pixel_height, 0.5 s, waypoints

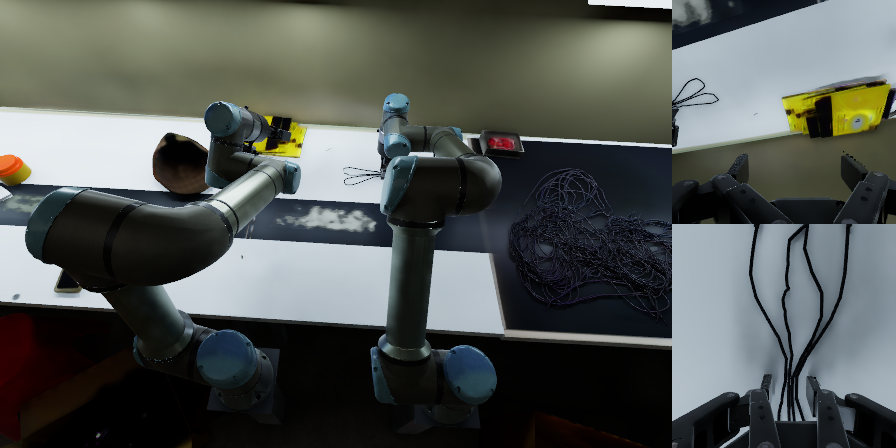R 195 1055 917, 0 100 0, -6 0 -100, 36. L -174 810 857, 22 73 65, -95 0 32, 88. Camera 1067, 2 84 55, 100 -2 0

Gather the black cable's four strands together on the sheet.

R384173012500500500485 L272132258500500500500
